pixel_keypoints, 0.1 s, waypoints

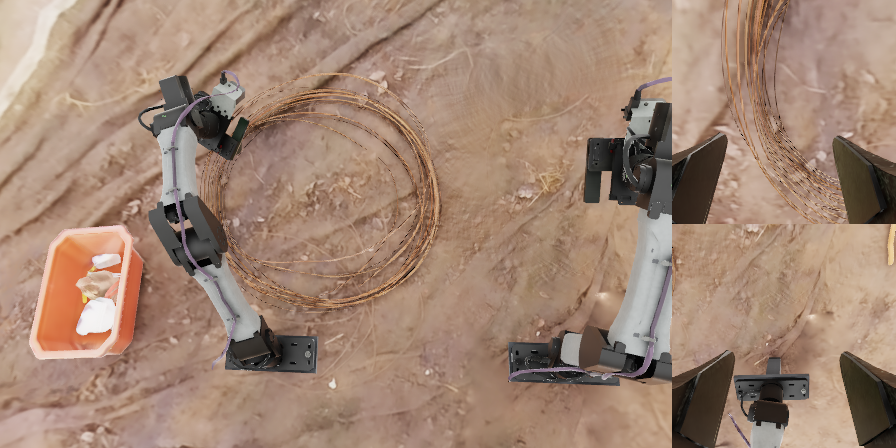R 470 -59 925, 19 -19 96, 98 2 -19, 87. L -268 -204 1334, 33 -18 93, 82 54 -18, 87. Camera 1575, -18 -26 -95

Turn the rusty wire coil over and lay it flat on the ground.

L362373540406386535374348533
